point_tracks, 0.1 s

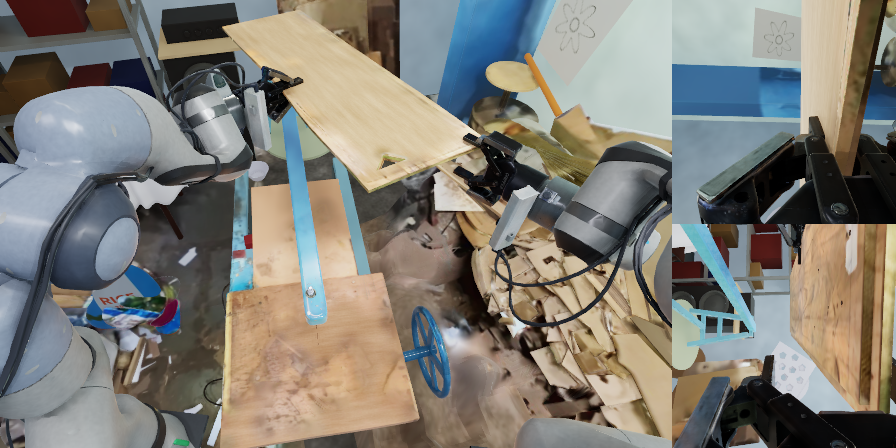R 250 -141 777, -69 -54 48, -1 -66 -75, 80. L -92 -333 930, 76 -48 44, 1 68 73, 15. Camera 940, 0 -63 -77
0: (515.6, 183.1, 0.720)
1: (455.4, 172.4, 0.815)
2: (467.2, 132.8, 0.740)
10: (255.1, 101.9, 0.877)
11: (298.3, 91.7, 0.943)
12: (297.1, 77.8, 0.917)

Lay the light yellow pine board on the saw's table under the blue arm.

0: (537.3, 194.6, 0.691)
1: (472.2, 183.1, 0.787)
2: (485.1, 143.1, 0.712)
10: (250.7, 93.7, 0.859)
11: (294.9, 77.9, 0.913)
12: (293.8, 69.8, 0.898)
